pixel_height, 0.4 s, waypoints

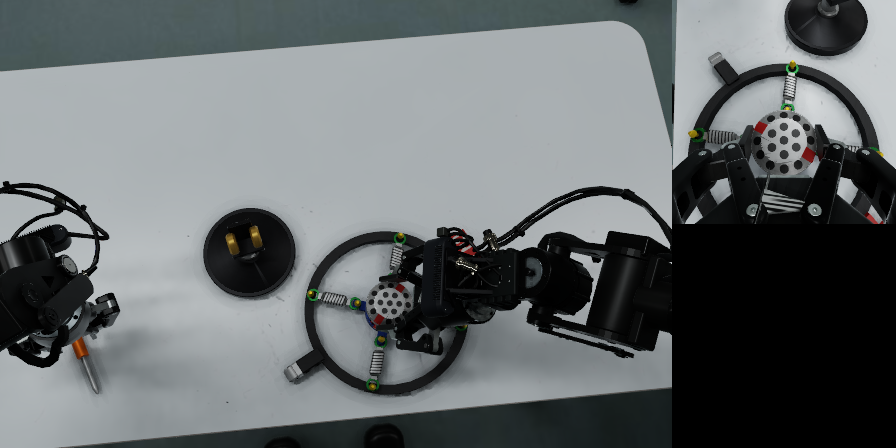R 67 989 181, -63 77 5, 9 1 100, 63. L -352 1003 138, -16 98 -8, 89 17 42, 44. Camera 1044, 0 96 29, 100 0 0

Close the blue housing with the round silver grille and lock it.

R385306047500500500460 L075338041500500500499
